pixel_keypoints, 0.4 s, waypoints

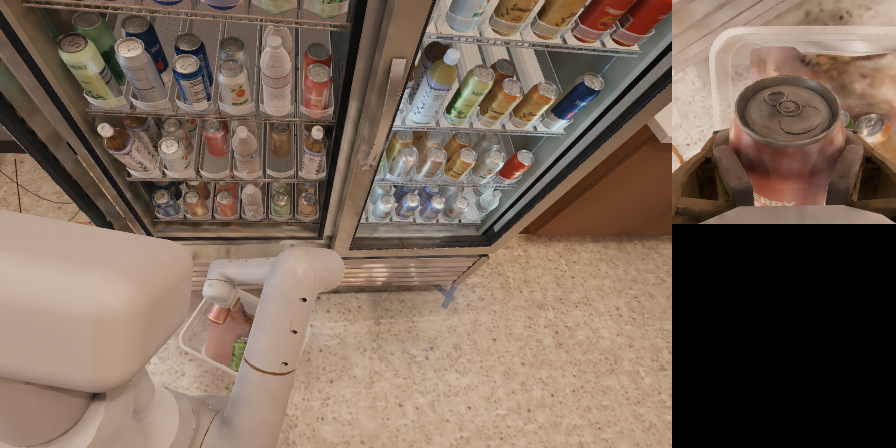R -397 283 1230, -22 43 87, 89 45 0, 71. Camera 1650, 12 -51 -85

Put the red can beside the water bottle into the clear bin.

R389630519385645511397654507
